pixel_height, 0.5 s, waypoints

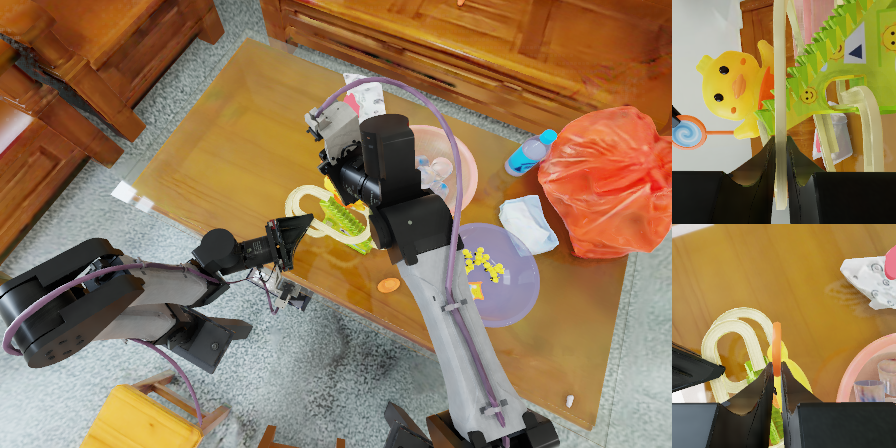R -3 505 271, -52 54 66, 75 -7 65, 5. L -58 624 218, 95 8 29, -9 100 3, 7. Camera 986, 0 95 32, 100 0 0

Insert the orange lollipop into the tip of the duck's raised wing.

R334174472500500500495 L309221362500500500493
